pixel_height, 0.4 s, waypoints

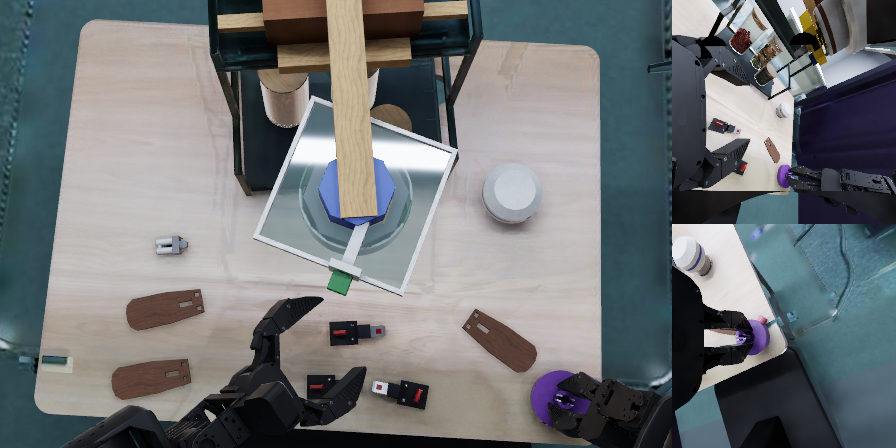R 311 1163 -9, -17 97 15, -48 5 -88, 24. L 11 1072 80, 65 46 60, 51 32 -80, 101. Camera 1206, 0 98 20, 100 0 0

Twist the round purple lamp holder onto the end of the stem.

R549385083499508507484 L345329135500500500499
